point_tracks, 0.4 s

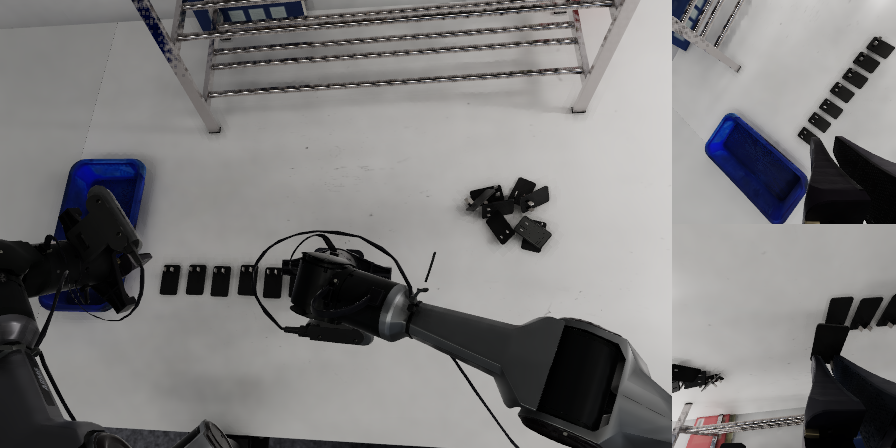R 8 61 792, 11 -3 99, -99 -7 11, 16. L -270 39 736, 33 -6 94, 57 81 -14, 19. Camera 823, -14 -39 -91
0: (332.3, 276.0, 0.673)
1: (354.2, 266.9, 0.790)
2: (329.4, 265.1, 0.794)
10: (66.2, 264.5, 0.623)
11: (144.1, 264.4, 0.733)
12: (129.4, 241.2, 0.739)

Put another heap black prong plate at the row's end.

0: (334.5, 274.5, 0.683)
1: (352.7, 265.5, 0.801)
2: (338.0, 264.6, 0.804)
10: (66.1, 264.5, 0.623)
11: (144.2, 264.8, 0.733)
12: (129.2, 240.9, 0.739)
